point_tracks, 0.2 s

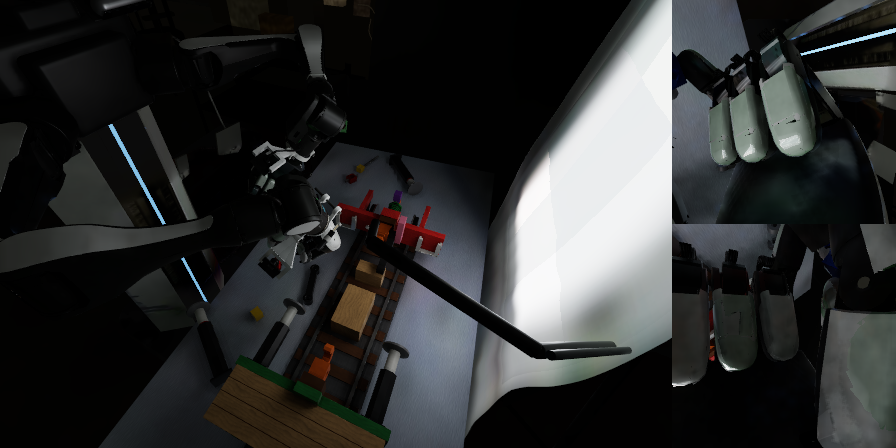R -118 38 660, -77 -11 62, -62 -10 -78, 20, tips 39 92 67, 40 46 71, 23 74 8, 39 72 -5, 53 72 -17. L -126 -6 669, 20 97 11, -78 9 62, 22, tips 26 -98 74, 31 -48 73, 20 -74 9, 32 -73 -5, 47 -73 -20. Camera 679, 0 -68 -73
0: (322.6, 251.5, 0.585)
1: (287.2, 242.7, 0.676)
2: (272.8, 241.6, 0.644)
3: (0.039, 0.092, 0.067)
4: (0.040, 0.046, 0.071)
5: (0.023, 0.074, 0.008)
6: (0.039, 0.072, -0.005)
7: (0.053, 0.072, -0.017)
10: (264.2, 165.5, 0.656)
11: (270.8, 222.1, 0.682)
12: (283.8, 220.2, 0.656)
13: (0.026, -0.098, 0.074)
14: (0.031, -0.048, 0.073)
15: (0.020, -0.074, 0.009)
16: (0.032, -0.073, -0.005)
17: (0.047, -0.073, -0.020)

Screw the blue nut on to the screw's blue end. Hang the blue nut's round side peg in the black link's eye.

0: (322.4, 251.5, 0.586)
1: (283.5, 242.4, 0.668)
2: (276.4, 241.8, 0.653)
3: (0.039, 0.093, 0.067)
10: (264.2, 165.6, 0.655)
11: (268.5, 222.5, 0.687)
12: (286.1, 219.9, 0.651)
13: (0.027, -0.101, 0.074)
14: (0.031, -0.045, 0.074)
